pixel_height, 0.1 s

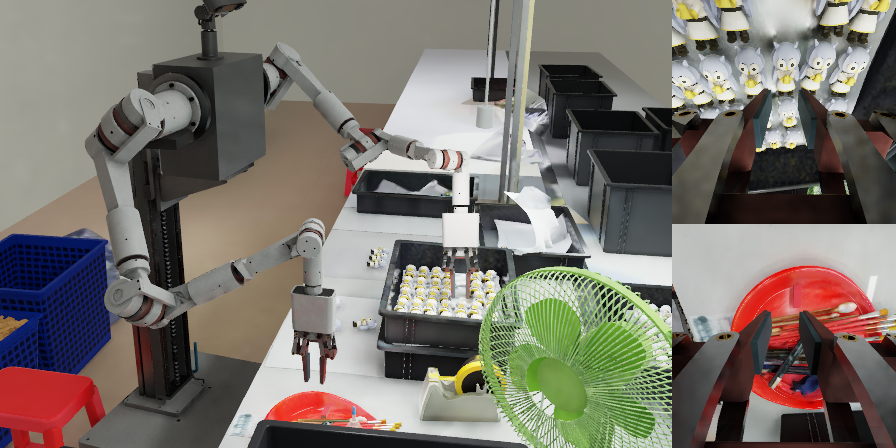R -43 818 1338, 0 100 0, 97 0 -24, 25. L 299 772 1634, 0 94 -34, 97 -7 -21, 25. Camera 923, 0 34 94, 100 0 0

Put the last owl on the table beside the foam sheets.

R315375105500500500501 L461294148500500500499
